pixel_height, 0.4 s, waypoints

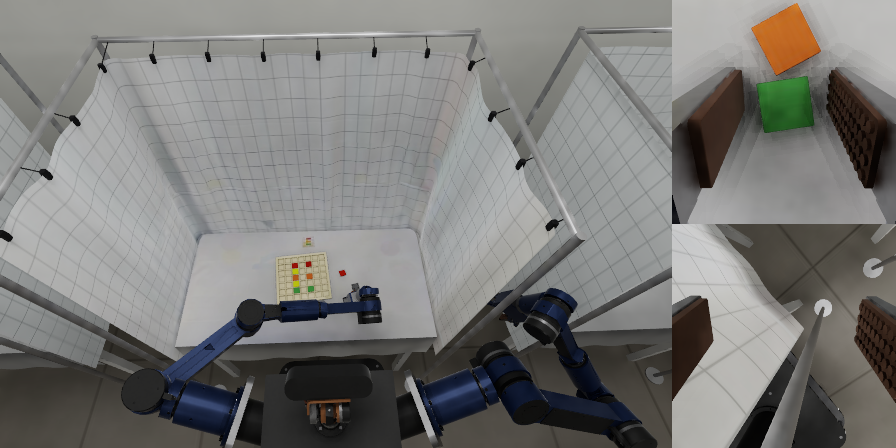R 481 1034 371, -2 96 28, 77 20 -61, 63. L 77 1318 513, -8 95 29, 97 0 26, 39. Camera 1337, 0 83 55, 100 0 0

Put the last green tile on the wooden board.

R492309303500500500501 L355300017500501500476
